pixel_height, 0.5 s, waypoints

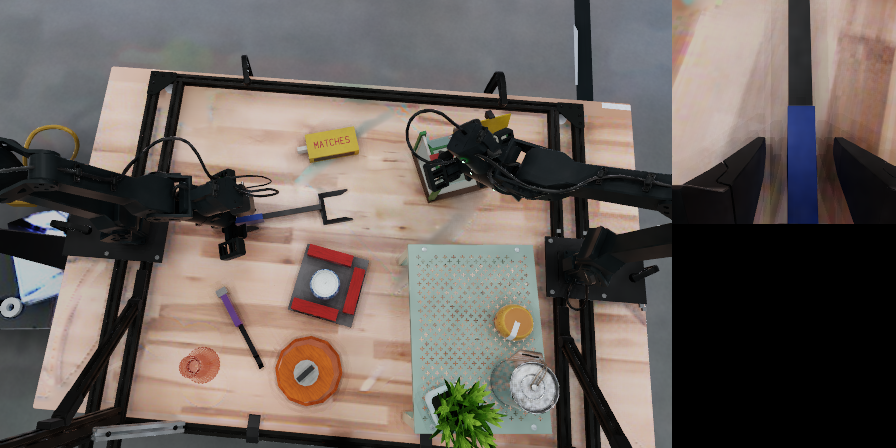R 235 885 378, -27 77 58, -90 0 -43, 34. L -175 988 265, 53 84 9, 17 0 -98, 36. Camera 1005, 1 97 25, 100 -1 0

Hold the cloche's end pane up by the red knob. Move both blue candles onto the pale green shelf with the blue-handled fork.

R452151119500500500471 L252219016500500500464
